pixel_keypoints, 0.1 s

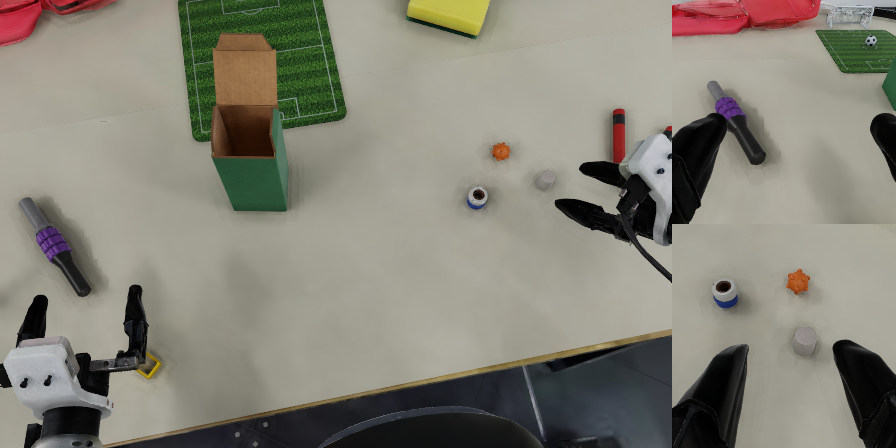R 269 -39 673, -66 -30 69, 62 -73 28, 50. L -248 78 599, -10 -86 50, 99 -10 2, 81. Camera 672, 0 -35 -94

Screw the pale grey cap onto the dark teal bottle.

R851496500722484499756414501 L205806485275609489167630488
